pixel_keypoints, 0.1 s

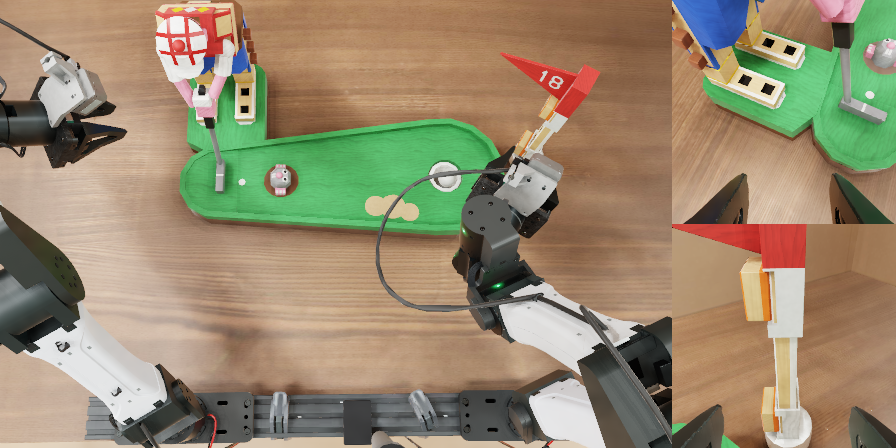R 275 -84 815, 52 -75 41, 85 51 -14, 60. L -314 -143 802, 66 -15 74, 45 87 -22, 40. Camera 907, -1 -28 -96

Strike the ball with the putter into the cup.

done
